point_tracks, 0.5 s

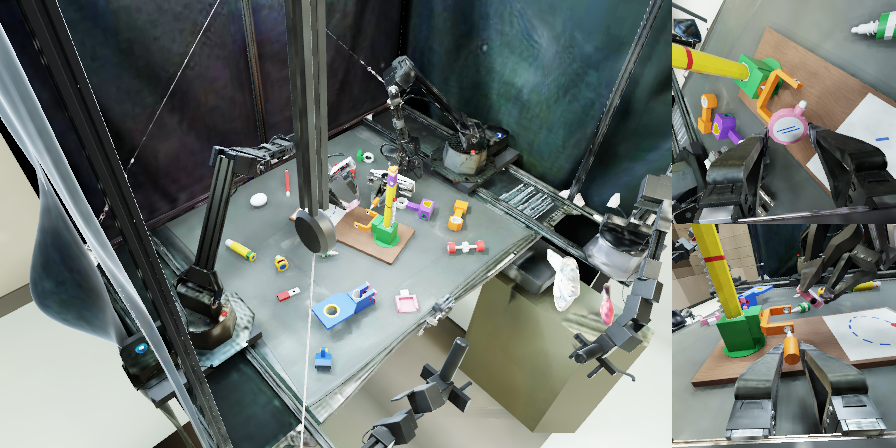R 119 -66 1435, -52 58 -63, -85 -27 45, 14. L 41 -61 1379, 58 78 21, -80 51 32, 41. Camera 1017, 0 -71 -71
0: (394.7, 180.1, 1.510)
1: (381.7, 203.0, 1.428)
2: (371.5, 200.1, 1.443)
10: (325.7, 167.8, 1.354)
11: (342.0, 207.8, 1.389)
12: (359.5, 196.6, 1.369)

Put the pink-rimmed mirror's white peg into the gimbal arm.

0: (394.7, 180.1, 1.510)
1: (379.6, 202.4, 1.431)
2: (373.5, 200.7, 1.440)
10: (330.6, 172.1, 1.357)
11: (353.0, 207.9, 1.385)
12: (358.7, 204.2, 1.378)
